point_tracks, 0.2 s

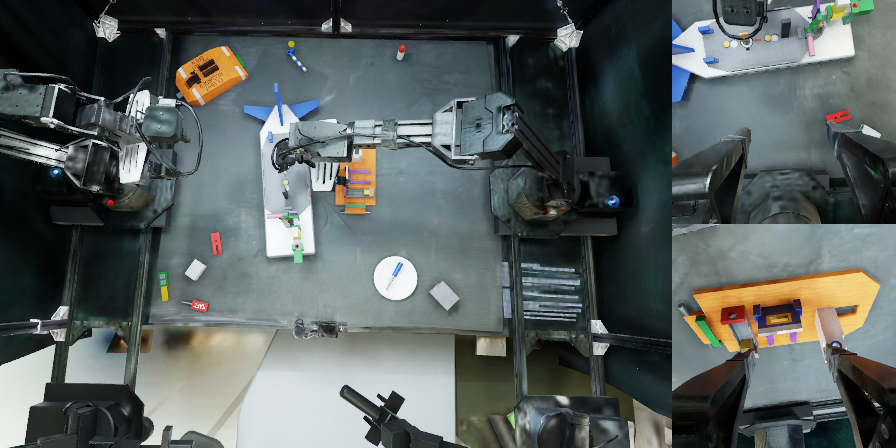R 24 -129 937, 39 13 91, 9 -99 10, 55. L -277 -121 741, 48 18 86, -3 98 -19, 60. Camera 963, 0 -18 -98
0: (324.2, 152.4, 0.827)
1: (344.9, 183.6, 0.933)
2: (347.7, 151.7, 0.940)
10: (121.3, 132.7, 0.638)
11: (180.8, 178.3, 0.733)
12: (185.1, 136.4, 0.748)

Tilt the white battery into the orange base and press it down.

0: (327.3, 136.6, 0.802)
1: (345.4, 165.8, 0.915)
2: (355.9, 133.2, 0.908)
10: (121.1, 132.8, 0.638)
11: (180.8, 178.5, 0.733)
12: (185.1, 136.2, 0.748)
